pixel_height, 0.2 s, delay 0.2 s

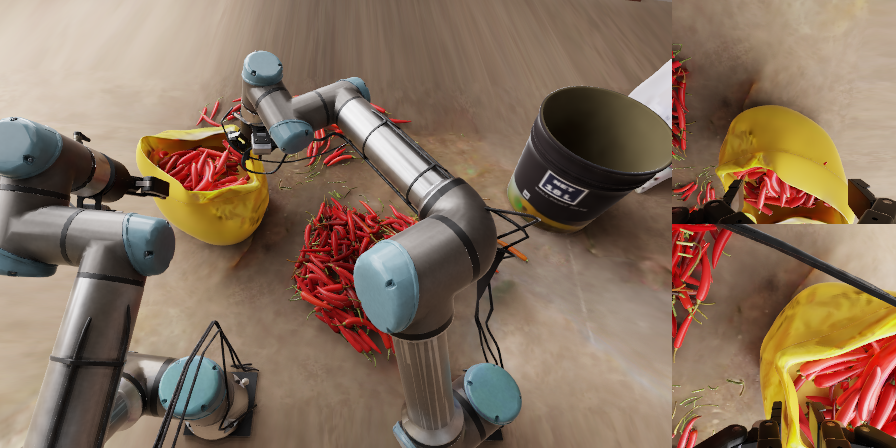R -196 729 716, -23 95 20, -96 -18 -22, 26. L -374 609 484, 0 88 48, -100 0 1, 87. Camera 1031, 2 83 56, 100 -3 0

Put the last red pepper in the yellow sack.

R319172276497489492501 L142193422500500500501
